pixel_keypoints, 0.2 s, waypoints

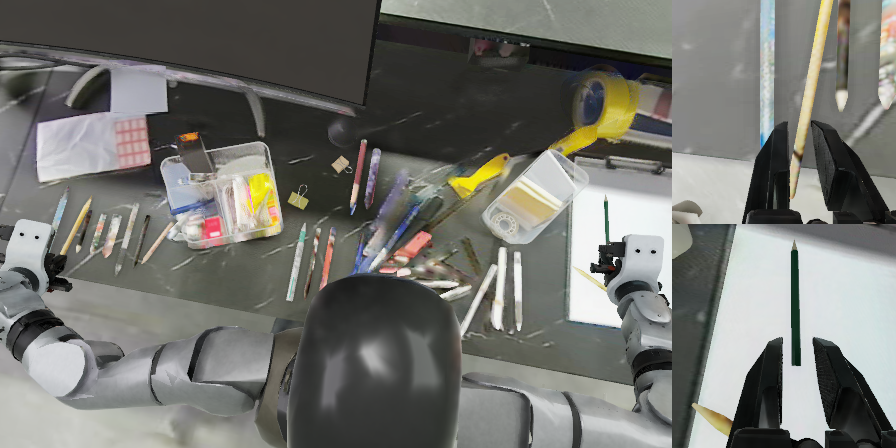R 470 44 737, 21 -56 81, 97 5 -22, 19. L -477 55 738, -13 -26 96, 96 21 19, 15. Camera 748, 0 -22 -98

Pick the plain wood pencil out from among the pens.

R796611500759537501787540499 L186591503231553501219550505
